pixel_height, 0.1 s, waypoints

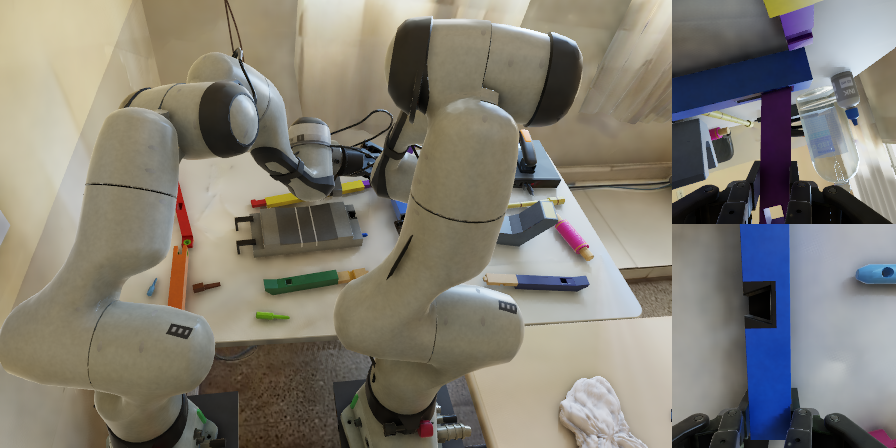R 263 907 764, 0 100 0, 98 0 21, 31. L 215 816 957, 93 26 26, -20 -25 95, 26. Camera 922, 5 74 67, 100 -7 0

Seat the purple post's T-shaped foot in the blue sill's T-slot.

R417245014500501500469 L396165106500499500474
